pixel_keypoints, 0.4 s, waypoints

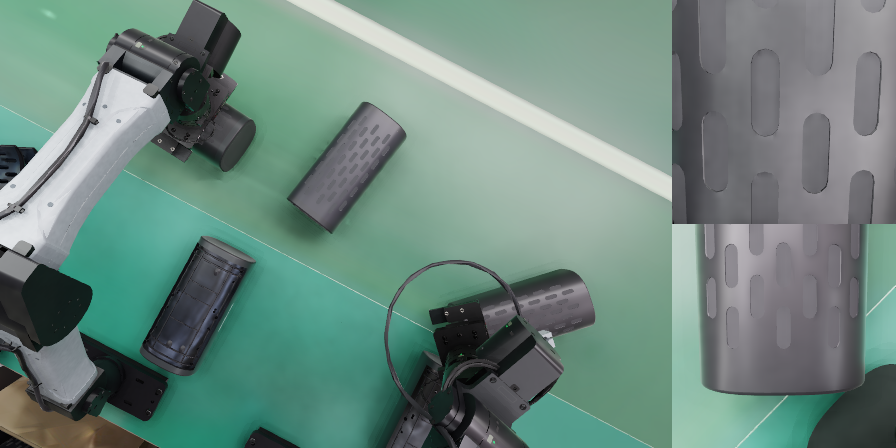R 197 176 594, 32 -6 95, 28 96 -4, 98. L -229 -175 647, -26 -11 96, 54 -84 5, 96. Camera 715, 2 -4 -100

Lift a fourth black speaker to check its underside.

R631727500 L310372441336345445310406453
